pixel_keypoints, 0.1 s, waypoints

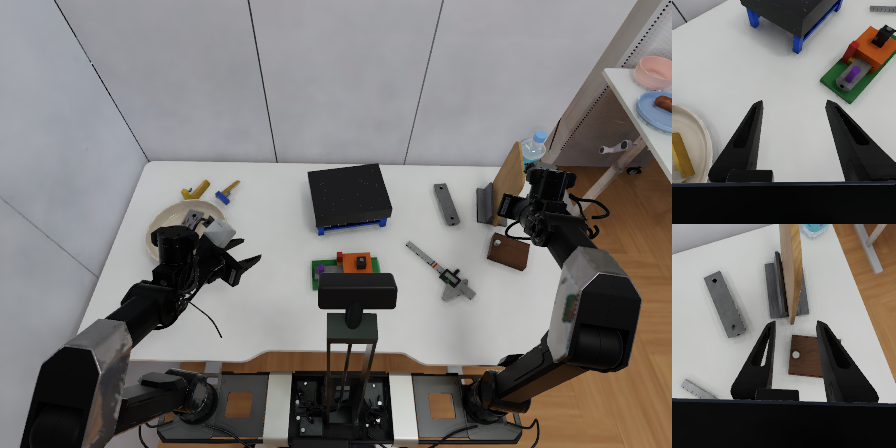R 422 -45 853, 23 -23 95, 95 27 -16, 38. L -193 57 802, 56 -26 78, 75 56 -35, 58. Camera 853, 1 -55 -83

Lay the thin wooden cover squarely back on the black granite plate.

R713442424681425435711436432 L366568501425556499400523502
